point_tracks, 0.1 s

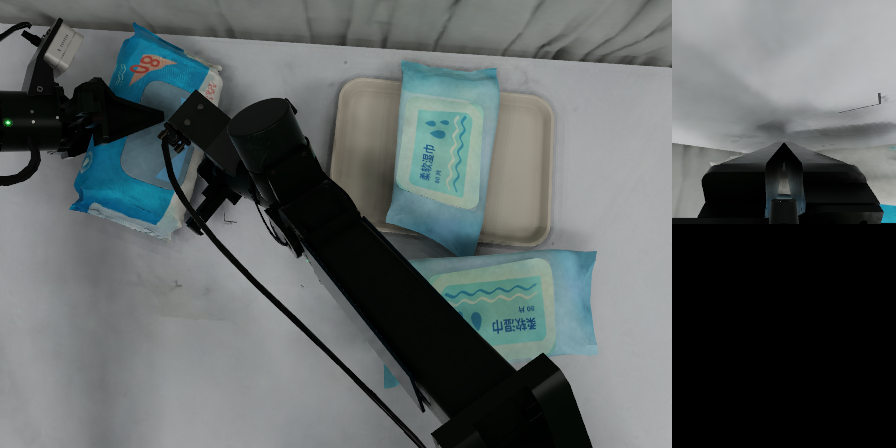R -145 -85 733, -61 -31 73, -61 78 -18, 0. L -208 -107 672, 79 -10 61, -61 3 79, 71. Camera 712, 0 -22 -97
0: (265.3, 177.2, 0.645)
1: (216.4, 144.6, 0.735)
2: (205.4, 157.6, 0.731)
10: (16.2, 123.4, 0.598)
11: (124.9, 129.9, 0.708)
12: (156.5, 116.5, 0.635)

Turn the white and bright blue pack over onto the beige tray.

10: (15.3, 123.0, 0.599)
11: (123.5, 128.0, 0.707)
12: (154.0, 116.1, 0.641)
